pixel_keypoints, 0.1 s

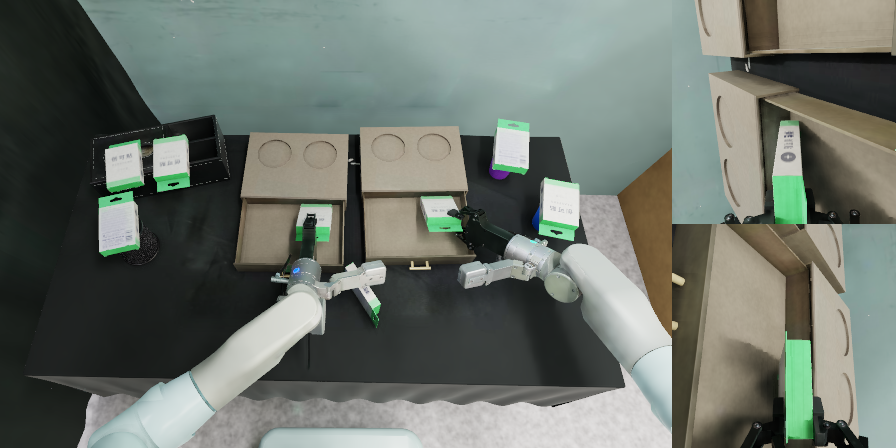R 252 -9 939, -63 -41 66, -3 -84 -55, 20. L -50 9 944, 4 -55 83, 1 84 55, 20. Camera 916, -2 -44 -90

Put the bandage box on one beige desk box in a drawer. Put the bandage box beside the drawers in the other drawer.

R667530500617503498619484502 L472558500477516498476496502
